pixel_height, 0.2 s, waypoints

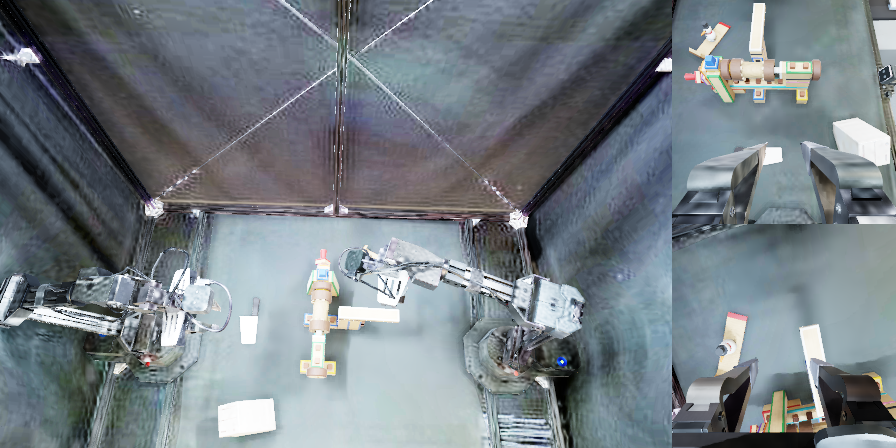R 168 1000 329, 16 99 0, -27 4 -96, 51. L -241 914 229, 59 81 -1, -3 1 -100, 29. Camera 1246, 2 90 44, 100 -2 0

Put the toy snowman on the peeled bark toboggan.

R409300258502492514501 L215317331500500500501
